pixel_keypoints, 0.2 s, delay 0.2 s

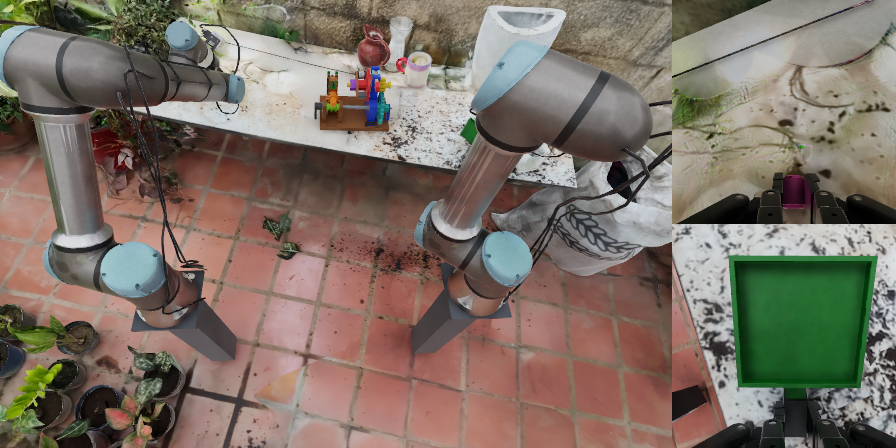R 485 -227 1195, -14 44 89, 52 -73 44, 20. L -396 -503 1306, 4 -2 100, 80 60 -3, 21. Camera 944, 2 -50 -87

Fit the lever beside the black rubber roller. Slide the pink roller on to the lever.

R667334466643378471644371465 L370238424387266431381260431
